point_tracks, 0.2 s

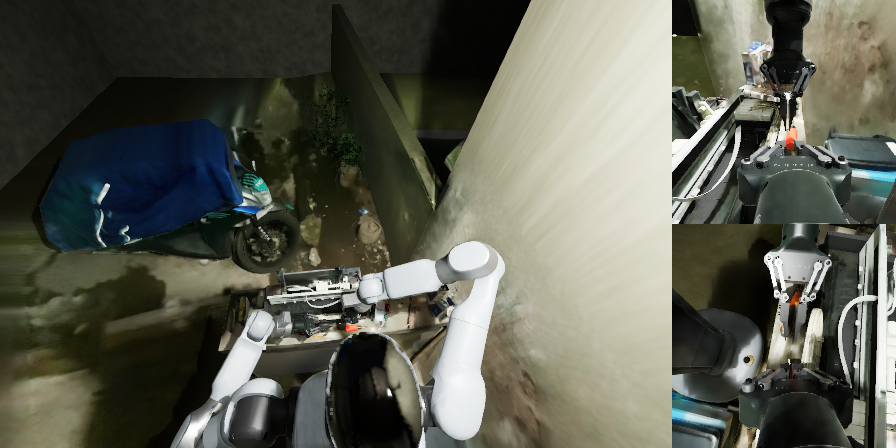R 23 410 1127, -35 63 69, -27 -77 57, 5. L -22 415 1114, 86 15 49, 21 77 -60, 14. Camera 1226, 3 -62 -79
0: (353.0, 310.3, 1.045)
1: (342.4, 325.0, 1.120)
2: (340.8, 319.2, 1.134)
10: (303.9, 325.4, 1.056)
11: (331.4, 328.5, 1.104)
12: (329.8, 320.3, 1.124)

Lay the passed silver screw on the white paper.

0: (352.4, 310.4, 1.045)
1: (341.6, 324.6, 1.122)
2: (340.4, 319.8, 1.133)
10: (305.4, 325.1, 1.059)
11: (332.6, 328.0, 1.108)
12: (331.0, 320.1, 1.128)
